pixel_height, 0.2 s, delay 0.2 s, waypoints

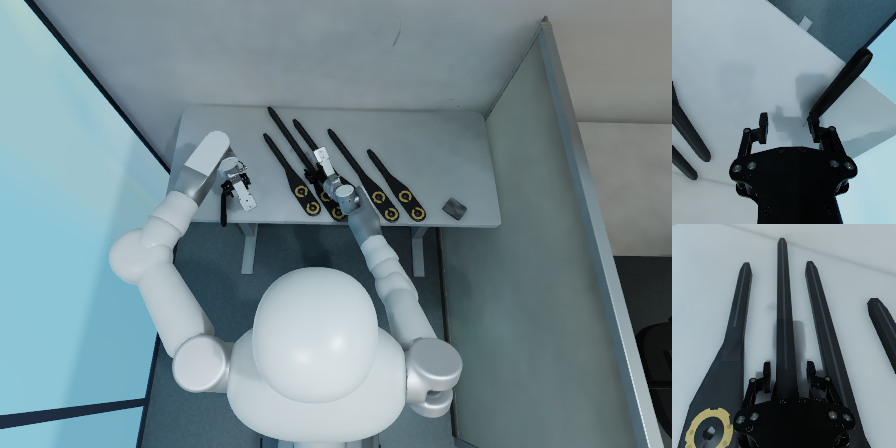R -61 1188 699, -46 50 74, 85 0 53, 43. L -304 1110 573, -4 100 8, -84 0 -54, 47. Camera 1202, 2 93 38, 100 -2 0

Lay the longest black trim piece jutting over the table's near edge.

R313170009500500500499 L238190092500500500499
